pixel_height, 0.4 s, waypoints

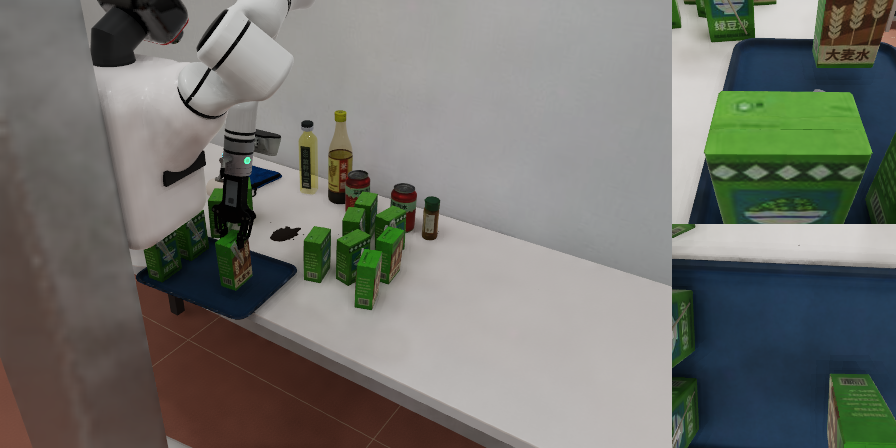R -207 660 1066, -11 97 -22, 89 0 -46, 32. L -365 772 1181, 63 69 -35, -49 0 -87, 0. Camera 788, 0 51 86, 100 0 0

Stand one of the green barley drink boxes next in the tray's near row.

R203235126503503505468 L173255016500500500500
